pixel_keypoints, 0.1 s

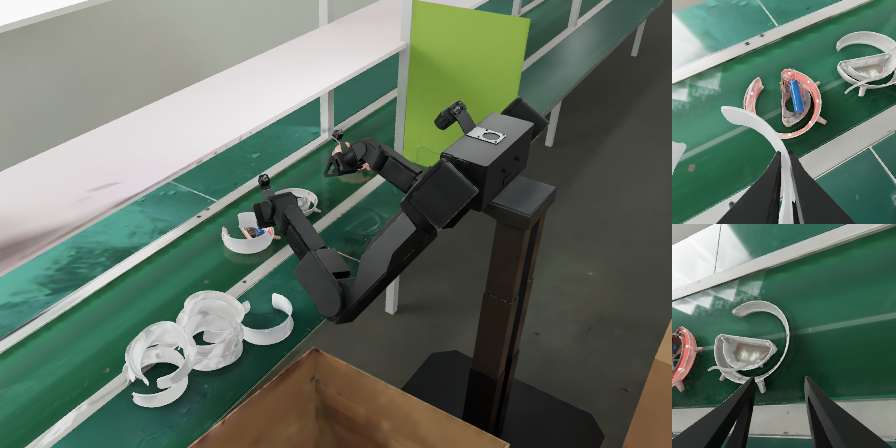R -16 -164 2202, -67 41 62, 61 -17 77, 42. L -203 -14 1935, -37 22 90, 88 -22 41, 7. Camera 1223, 0 -83 -56

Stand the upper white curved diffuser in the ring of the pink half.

R520398500488426498502423502 L435462531429474530424475533
